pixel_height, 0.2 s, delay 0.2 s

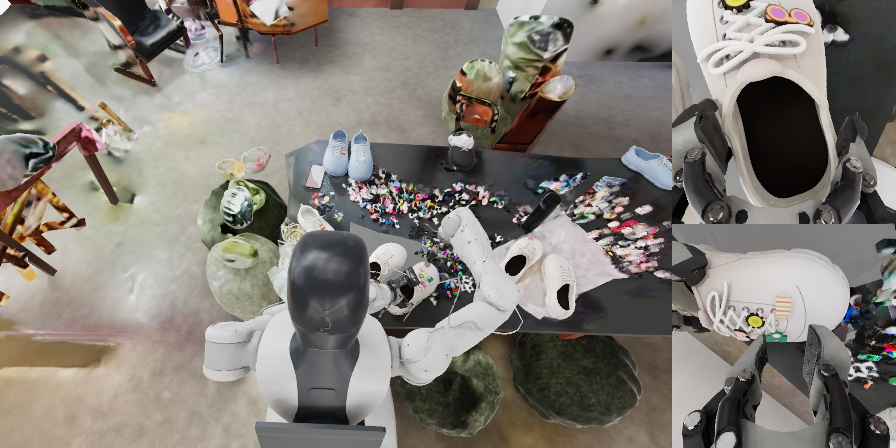R 367 1241 553, -23 95 -21, 69 31 65, 33. L 273 1303 448, 65 70 29, 40 0 -92, 97. Camera 1364, 0 86 51, 100 0 0

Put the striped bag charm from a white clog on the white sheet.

R424263110499498499499 L406293061500500500459
